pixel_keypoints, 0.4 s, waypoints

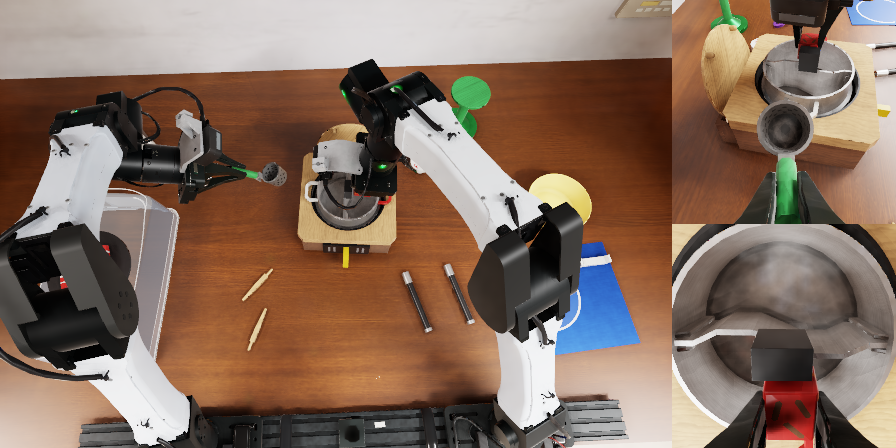R 51 -69 750, -15 33 93, 3 -94 34, 25. L -161 -86 695, 87 2 48, 17 92 -36, 11. Camera 796, 0 -36 -93

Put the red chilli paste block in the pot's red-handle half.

R544406537528469532529441530 L324412500403430503401413497
